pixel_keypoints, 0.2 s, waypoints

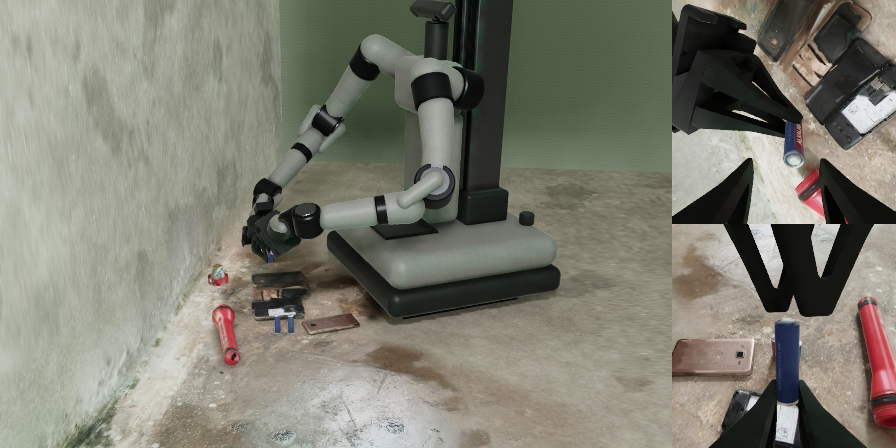R -169 85 1886, 31 69 -65, -94 12 -32, 13. L -157 59 1832, -24 47 85, 63 74 -23, 41. Camera 882, 0 -94 -34

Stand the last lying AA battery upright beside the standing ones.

R423501500438549499430550501 L445506504445555502428525504
